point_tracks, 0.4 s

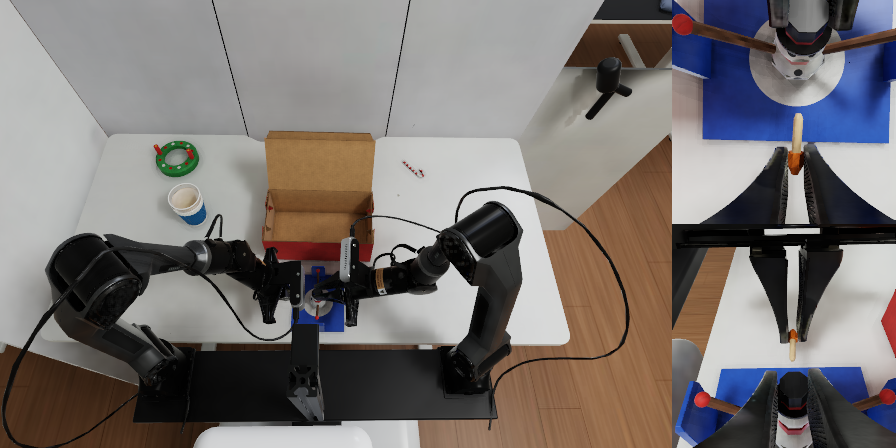R -34 147 887, -91 20 37, 0 -88 48, 15. L -110 157 910, 36 44 82, 4 87 -49, 8. Camera 933, 1 -48 -88
0: (372.0, 283.5, 0.843)
1: (320.2, 299.1, 0.879)
2: (320.6, 283.8, 0.896)
10: (259.0, 276.1, 0.812)
11: (286.7, 300.3, 0.903)
12: (287.0, 288.3, 0.917)

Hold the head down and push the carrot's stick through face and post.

0: (371.5, 284.8, 0.852)
1: (320.6, 299.0, 0.891)
2: (320.9, 286.4, 0.905)
10: (259.1, 275.9, 0.812)
11: (286.8, 299.0, 0.904)
12: (287.0, 289.3, 0.915)
